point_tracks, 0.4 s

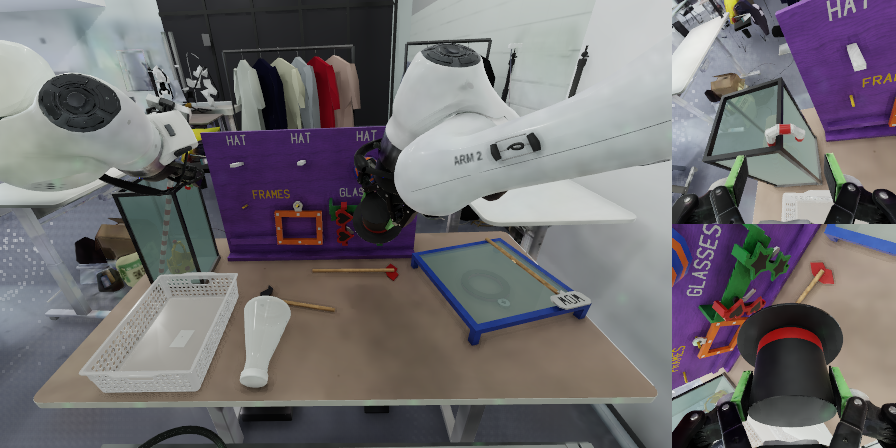R 90 -24 641, -13 51 85, 61 72 -34, 70. L -363 -104 659, -23 8 97, 94 26 21, 74. Camera 558, -4 -87 -48
0: (394.0, 176.6, 0.539)
1: (364.4, 198.3, 0.656)
2: (391.9, 227.9, 0.625)
10: (152.3, 161.8, 0.543)
11: (194.1, 183.3, 0.669)
12: (149.3, 170.8, 0.649)

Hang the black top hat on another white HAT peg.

0: (364.8, 173.4, 0.534)
1: (345.5, 194.4, 0.650)
2: (361.6, 210.6, 0.640)
10: (152.3, 161.8, 0.543)
11: (194.1, 183.3, 0.669)
12: (149.3, 170.9, 0.649)
